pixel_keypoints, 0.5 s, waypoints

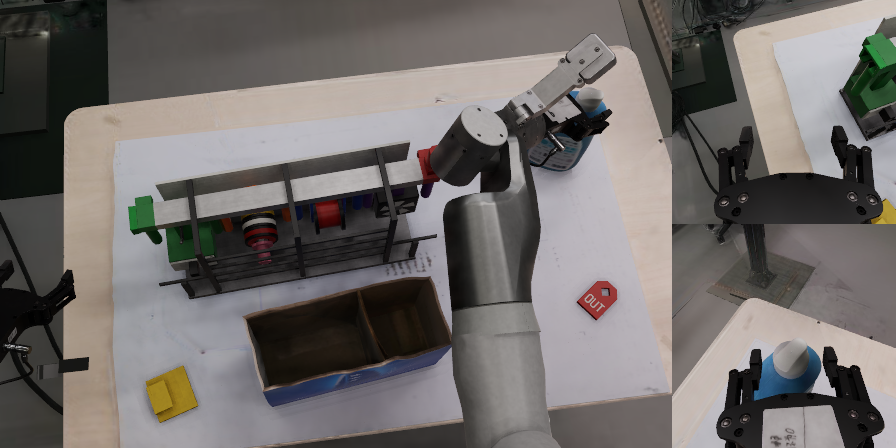R 336 -166 961, 74 -32 59, 57 77 -29, 55. L -369 65 873, 13 -57 81, 99 15 -6, 70. Camera 1030, 0 -36 -93

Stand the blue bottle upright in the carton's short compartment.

R701343506735286505768340507
